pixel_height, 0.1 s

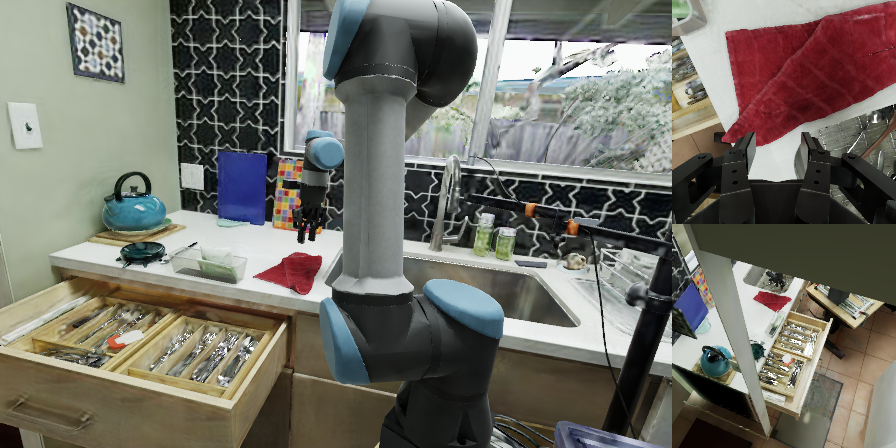R -63 317 954, -7 100 -6, 56 9 82, 42. Camera 703, 2 27 96, 100 -7 0

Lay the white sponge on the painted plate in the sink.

R302235387500498500501
